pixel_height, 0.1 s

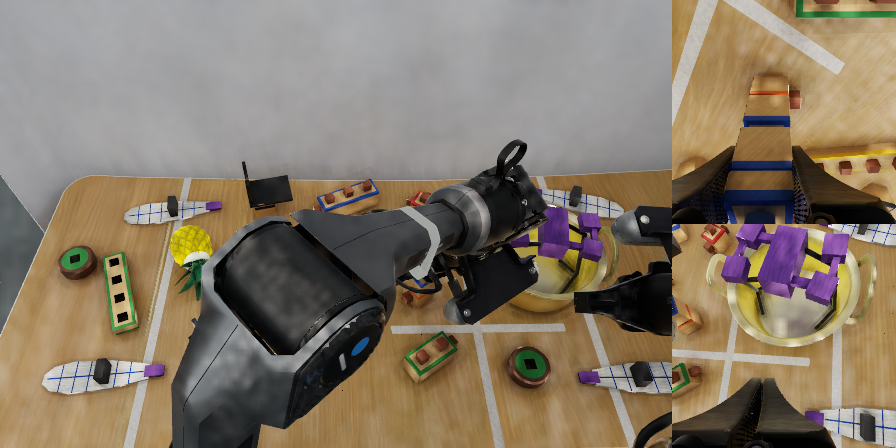R 296 507 277, -21 85 48, 98 19 9, 2. L 118 571 369, -19 94 29, -84 0 -55, 31. Camera 661, 0 80 60, 100 0 0

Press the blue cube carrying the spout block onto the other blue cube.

R605301155500500500501 L425264087500499500488
